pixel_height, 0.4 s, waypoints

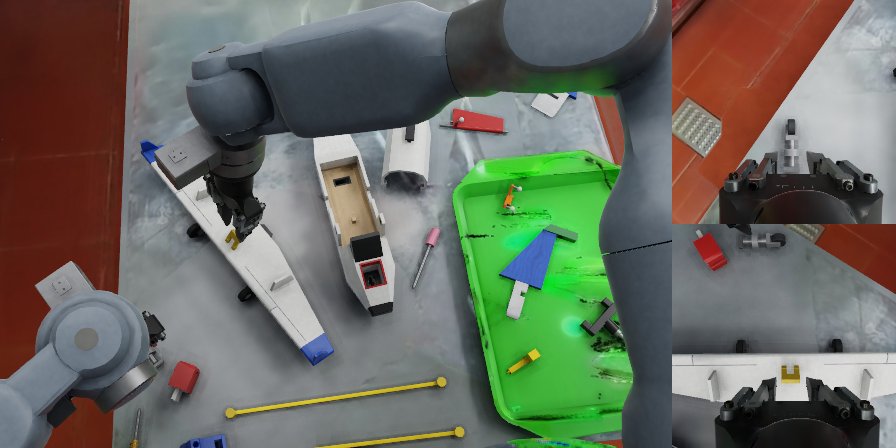R -146 824 358, -13 99 -10, -63 -1 77, 32. L -267 836 190, -17 96 20, 77 0 64, 32. Camera 900, 0 91 41, 100 0 0

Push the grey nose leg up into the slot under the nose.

R283203120508448496519 L139347064500500500499
